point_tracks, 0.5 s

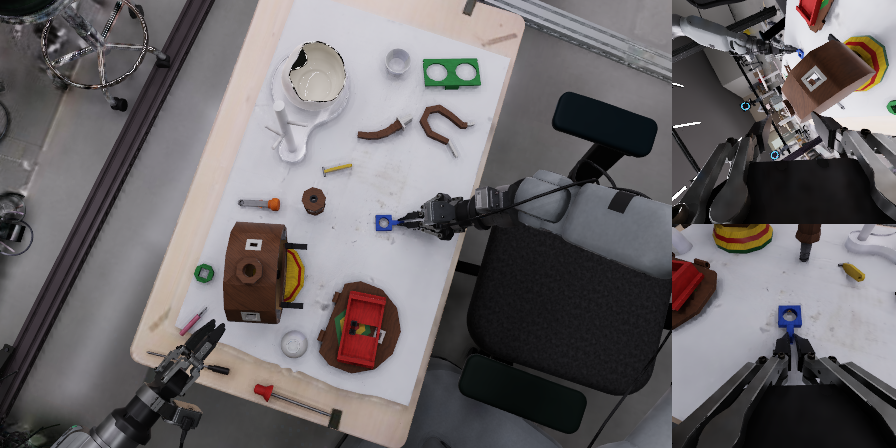R 138 -3 1036, -71 10 70, -2 -99 13, 9. L -193 164 787, 59 -72 36, -45 7 89, 56. Camera 1037, 1 -13 -99
0: (451.6, 215.8, 0.953)
1: (401.9, 229.2, 1.034)
2: (401.4, 215.5, 1.038)
10: (161.1, 390.3, 0.743)
11: (209.7, 324.2, 0.820)
12: (221.0, 329.4, 0.753)

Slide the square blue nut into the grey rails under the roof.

0: (452.0, 215.2, 0.924)
1: (400.7, 226.7, 1.006)
2: (400.4, 217.0, 1.009)
10: (161.1, 390.3, 0.744)
11: (209.7, 324.2, 0.821)
12: (221.0, 329.5, 0.753)
